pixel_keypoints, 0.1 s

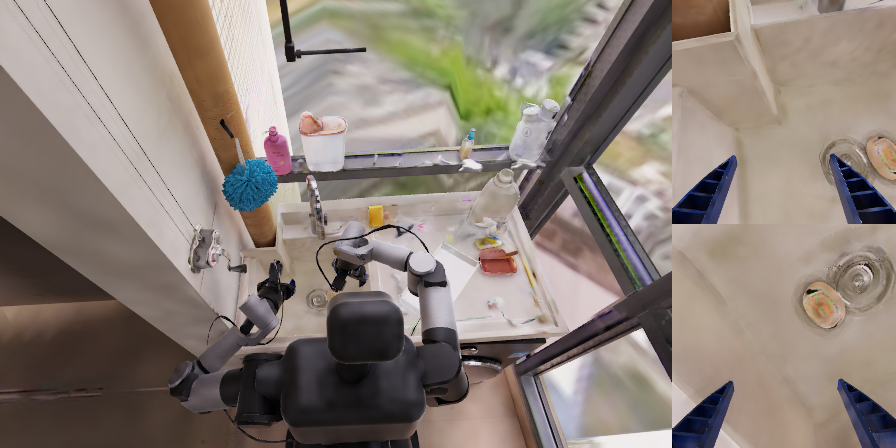R 56 217 1391, 3 59 81, -87 -38 31, 83. L -207 217 1351, 10 -22 97, 99 8 -8, 73. Camera 1293, -3 -56 -83

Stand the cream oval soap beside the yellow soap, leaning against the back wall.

R509569504525592511497583503 L438604500459586500432583500
